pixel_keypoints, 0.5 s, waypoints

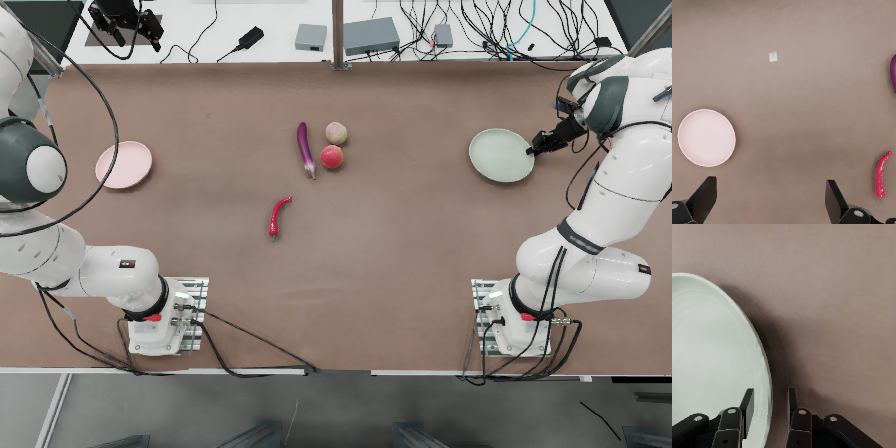R 697 -255 1293, -45 39 81, 89 13 44, 32. L -487 -440 912, -2 38 92, 98 17 -4, 89. Camera 1127, -2 -40 -92

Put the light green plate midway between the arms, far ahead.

R727363500693392506697393495
